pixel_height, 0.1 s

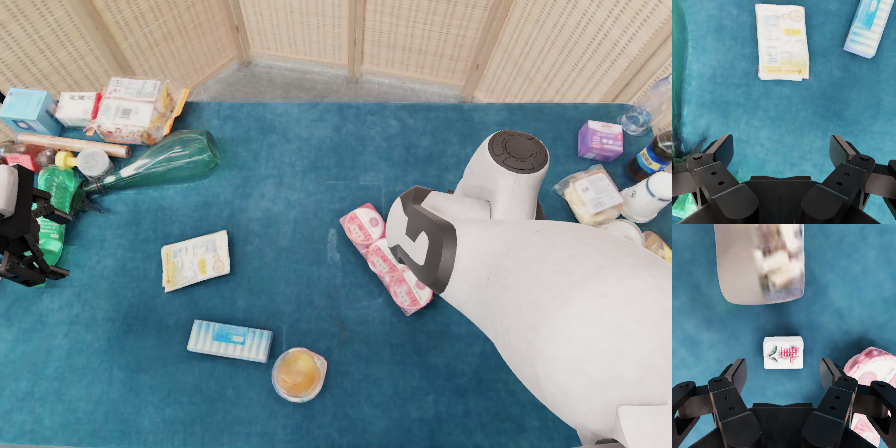R 201 783 284, 0 100 0, -53 0 -85, 66. L -444 671 249, 25 97 4, 18 0 -98, 85. Camera 845, -2 92 39, 100 2 0

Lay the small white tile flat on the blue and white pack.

R454249055500500500501 L063247174500500500500
